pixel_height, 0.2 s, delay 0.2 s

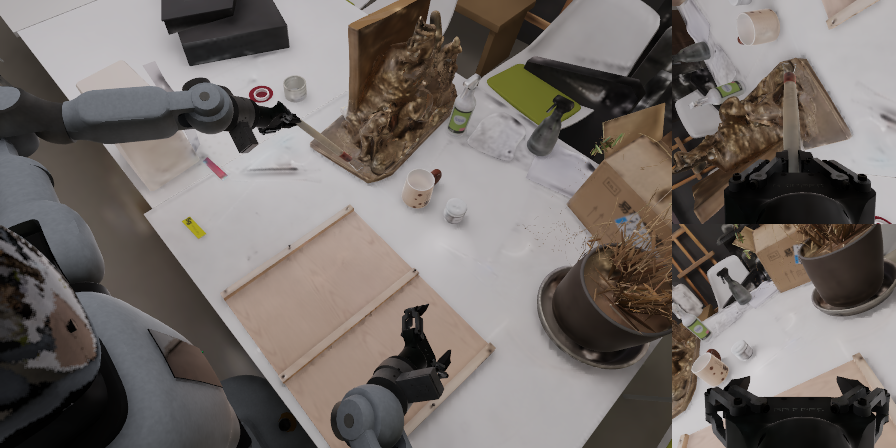R 212 826 257, 56 54 63, 43 46 -78, 101. L -98 764 773, 55 65 53, -73 68 -8, 12. Camera 1054, 0 85 52, 100 0 0

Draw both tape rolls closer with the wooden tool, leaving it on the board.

R439328229500500500501 L286088309525507531488
